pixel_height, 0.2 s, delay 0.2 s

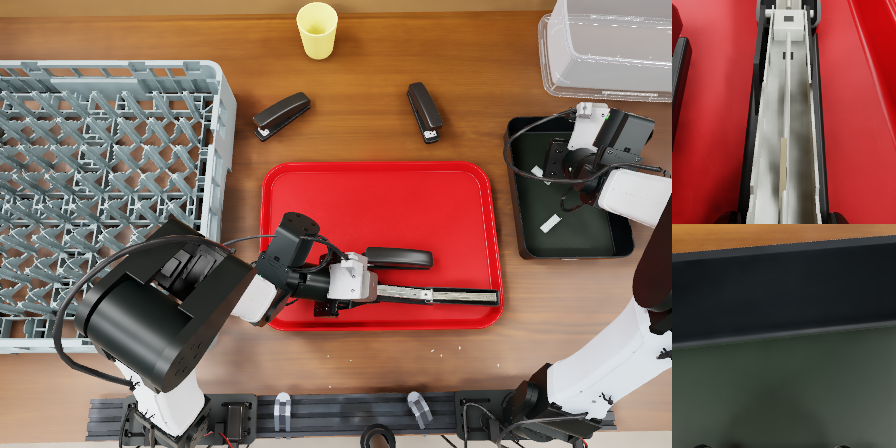R 415 767 386, 11 77 63, 99 -4 -12, 39. L 59 769 128, 88 47 -7, -8 0 -100, 29. Camera 785, 0 95 31, 100 0 0

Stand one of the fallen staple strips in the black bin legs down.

R567150027527511500495 L371294016499501500471
